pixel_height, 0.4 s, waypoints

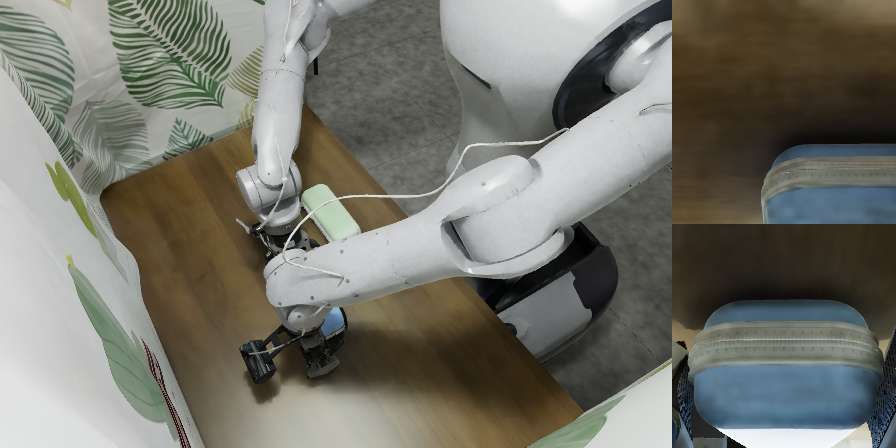R -78 855 456, 17 94 -31, 87 0 49, 83. L -59 861 317, 0 100 1, -50 -1 87, 121. Camera 873, -1 82 57, 100 1 0

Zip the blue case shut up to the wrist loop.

R300280017501499501478 L319364011500502500500
